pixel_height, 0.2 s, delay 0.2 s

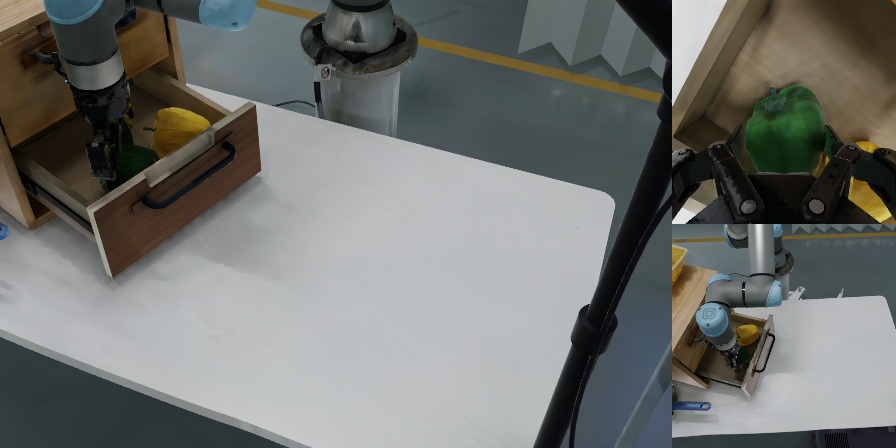R -319 817 879, 0 100 0, 6 0 100, 80. Camera 929, 0 73 68, 100 0 0

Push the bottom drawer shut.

R122142164503495501497
